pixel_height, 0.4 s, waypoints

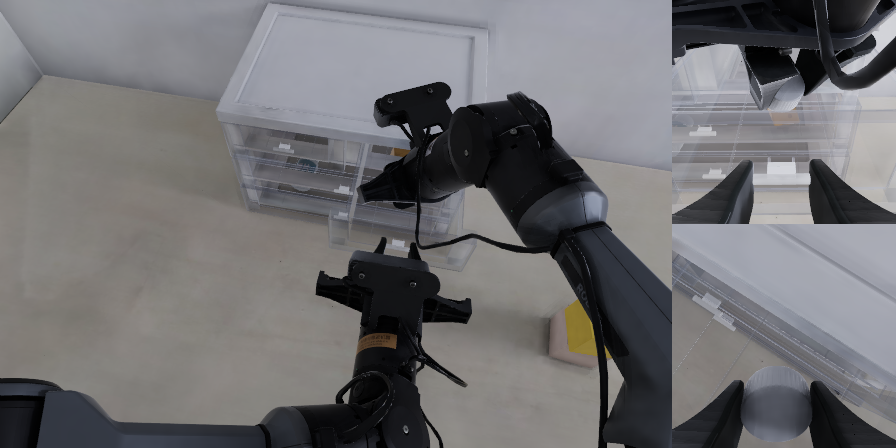R 93 447 334, -16 88 44, 94 0 33, 34. L 73 453 240, 18 30 94, 98 2 -19, 29. Camera 634, 0 85 53, 100 0 0

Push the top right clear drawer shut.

R408186187500500500513 L397252182500501500493
